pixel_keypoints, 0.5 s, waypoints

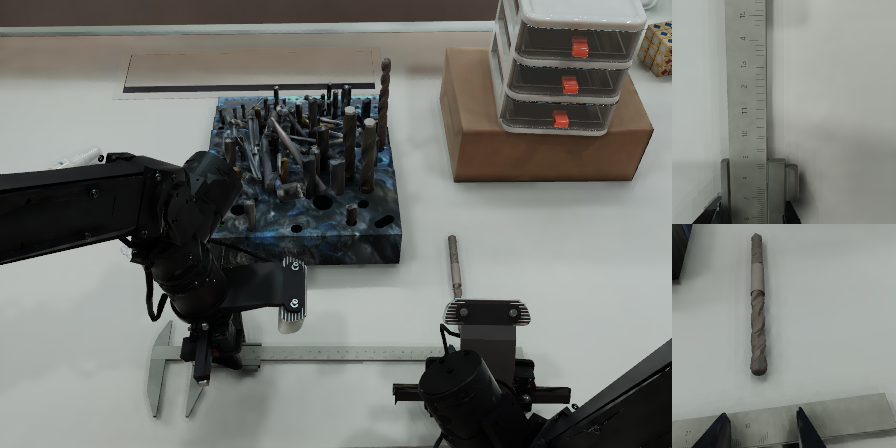R 141 140 817, 3 -32 95, 100 4 -2, 32. L -107 134 819, 26 65 71, 1 73 -68, 29. Camera 718, 1 -66 -75

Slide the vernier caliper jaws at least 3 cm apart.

R651794503604706504657707504 L368584503412706508415659499
